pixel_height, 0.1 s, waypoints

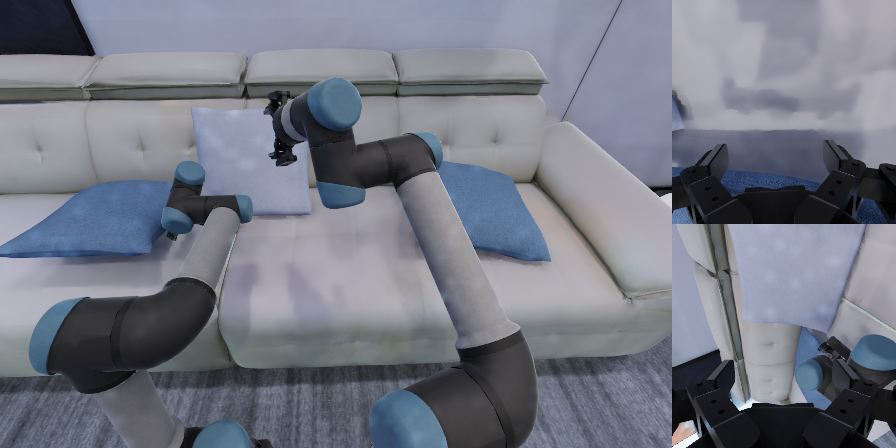R -144 358 671, -51 53 68, 9 82 -57, 85. L -524 765 796, -45 88 17, -12 12 -98, 84. Camera 850, 0 69 73, 100 0 0

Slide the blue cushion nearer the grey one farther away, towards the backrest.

R271134492500500500501 L171229079500501499501
